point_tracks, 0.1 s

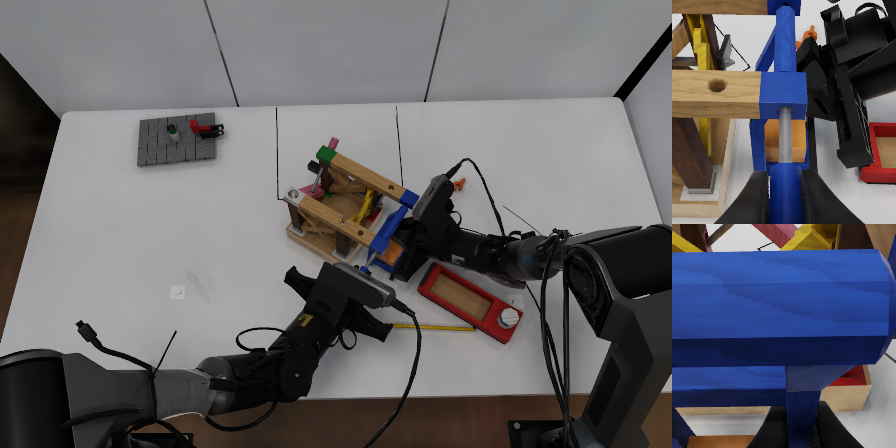R 97 9 872, -72 -21 67, 55 -76 35, 10. L 35 78 743, 48 -44 76, 84 47 -26, 13. Camera 861, -2 -43 -90
0: (450.8, 245.2, 0.792)
1: (386.8, 235.5, 0.867)
2: (395.5, 222.5, 0.877)
10: (319.4, 323.5, 0.651)
11: (369.2, 281.6, 0.739)
12: (350.4, 270.6, 0.747)

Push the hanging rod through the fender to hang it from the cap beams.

0: (450.6, 245.1, 0.792)
1: (388.1, 233.3, 0.869)
2: (394.0, 224.6, 0.876)
10: (322.3, 317.2, 0.653)
11: (371.3, 275.6, 0.741)
12: (353.4, 265.1, 0.749)
